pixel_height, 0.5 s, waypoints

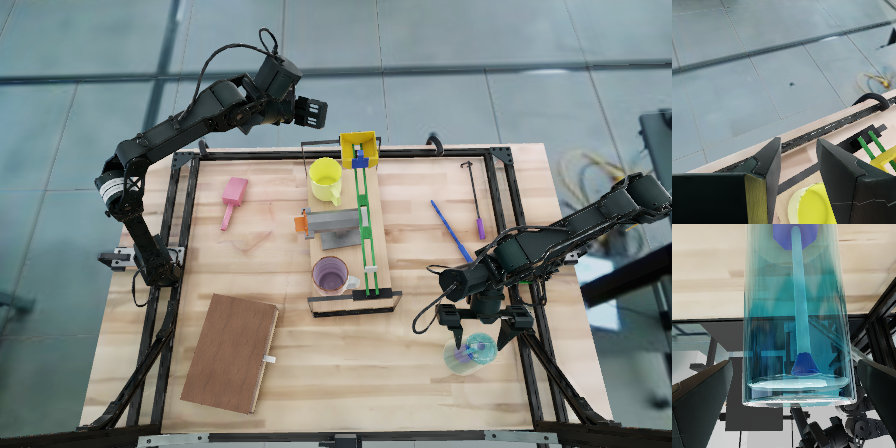R 283 887 112, -2 71 -70, 100 0 -2, 80. L -92 737 613, 37 69 62, 91 -13 -40, 23. Camera 1036, -2 92 40, 100 2 0

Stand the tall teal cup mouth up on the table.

R478351137500500500459 L301108298500500500501
